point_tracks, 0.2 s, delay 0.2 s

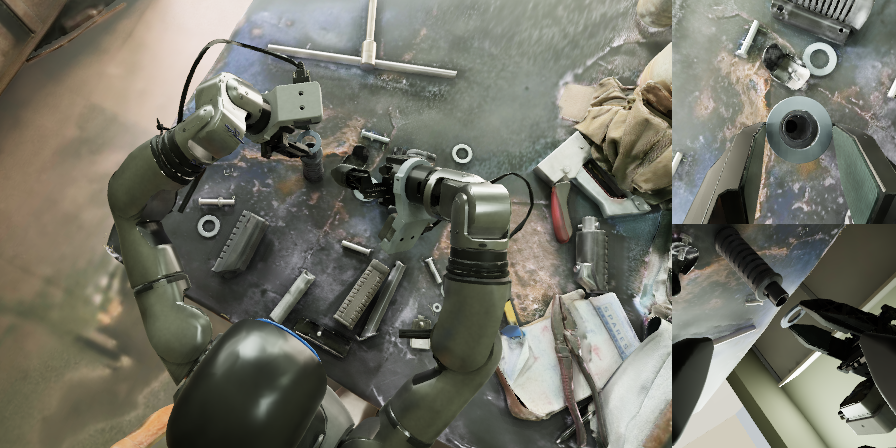R 34 -71 710, -65 -22 73, -76 11 -64, 82. L -45 -123 760, 56 16 81, 9 96 -25, 36. Camera 857, 0 -23 -97
0: (429.0, 186.7, 0.623)
1: (386.9, 170.2, 0.743)
2: (332.5, 173.8, 0.678)
10: (248.2, 112.4, 0.662)
11: (306.8, 157.9, 0.753)
12: (304.0, 122.4, 0.767)

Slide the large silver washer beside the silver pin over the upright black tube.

0: (429.0, 186.6, 0.623)
1: (386.9, 170.2, 0.743)
2: (332.5, 173.7, 0.678)
10: (249.8, 116.3, 0.670)
11: (307.4, 156.5, 0.762)
12: (305.3, 129.2, 0.773)
